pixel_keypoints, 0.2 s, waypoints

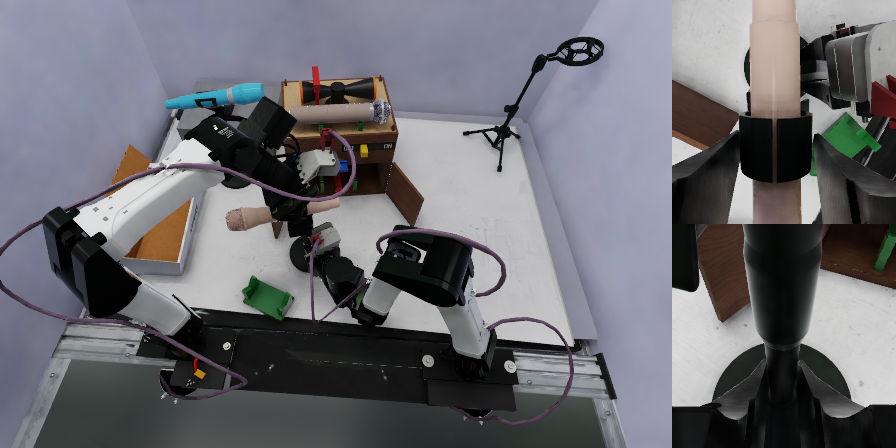R -64 48 907, -48 -69 54, 88 -40 27, 17. L -83 -34 763, 52 32 79, 30 80 -52, 46. Camera 849, 2 -53 -85

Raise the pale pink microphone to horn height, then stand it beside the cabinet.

R502593515477542524484537518 L419425459460468482458457451
